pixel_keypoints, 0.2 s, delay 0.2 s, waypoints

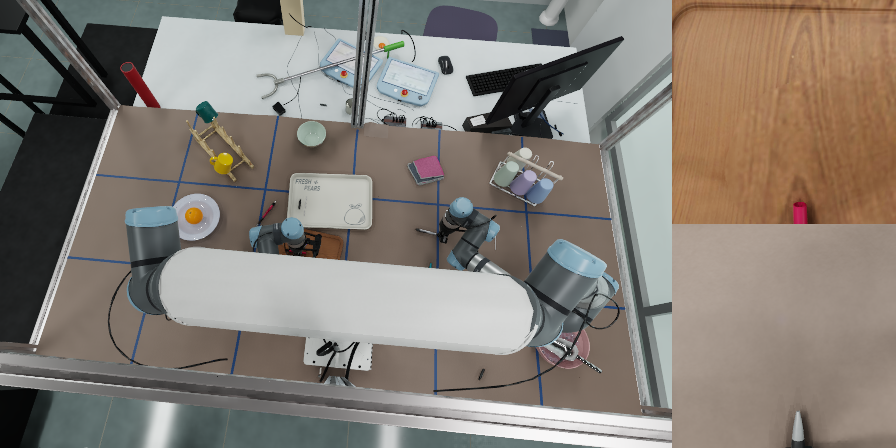R 462 47 1727, 0 35 94, -25 91 -34, 10. L -157 120 1691, -1 34 94, -18 92 -34, 9. Camera 1650, 1 -35 -94

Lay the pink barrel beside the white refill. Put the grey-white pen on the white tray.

R613501493605512493605518495 L461527493463543495465538493
